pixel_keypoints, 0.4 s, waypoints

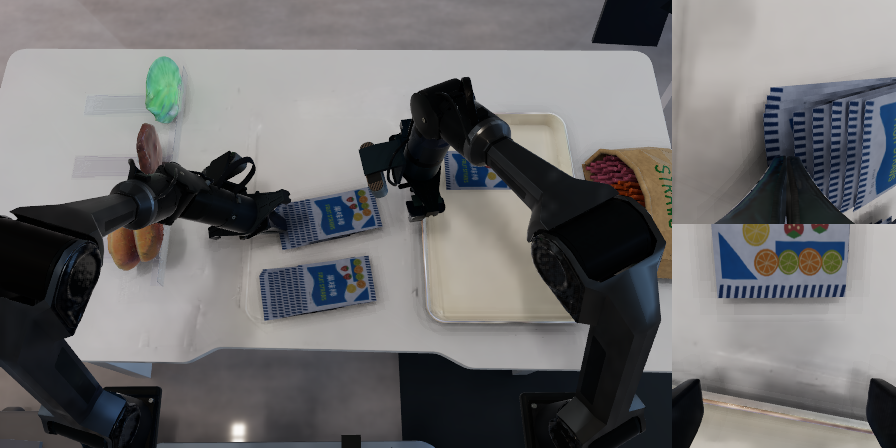R 114 -55 882, -7 40 91, -19 -90 39, 85. L -92 0 901, 57 19 80, 79 -37 -48, 0. Camera 857, -1 -36 -93

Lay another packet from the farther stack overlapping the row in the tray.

R564405512556509510541417511 L389477501447499502438505501
